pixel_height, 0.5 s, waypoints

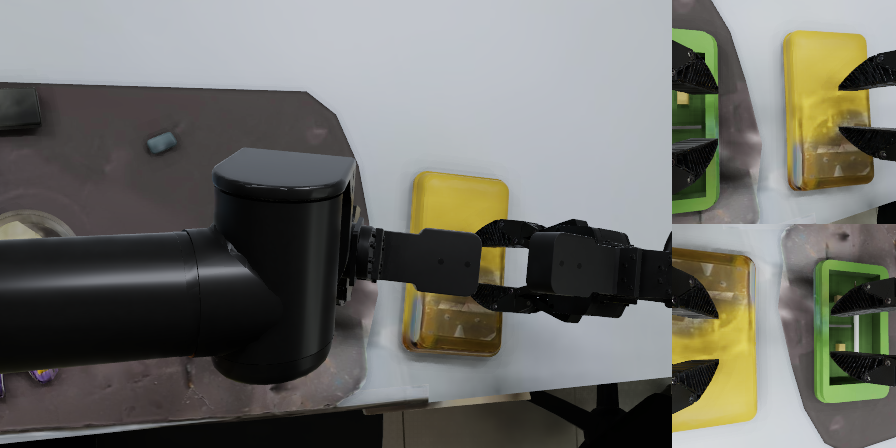R 375 793 -11, -38 93 4, 10 0 99, 37. L 224 799 -1, 37 93 -4, -11 1 -99, 40. Camera 858, 27 96 4, 96 -27 0

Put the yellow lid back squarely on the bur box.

R532272063499500501501 L384257061500500499501
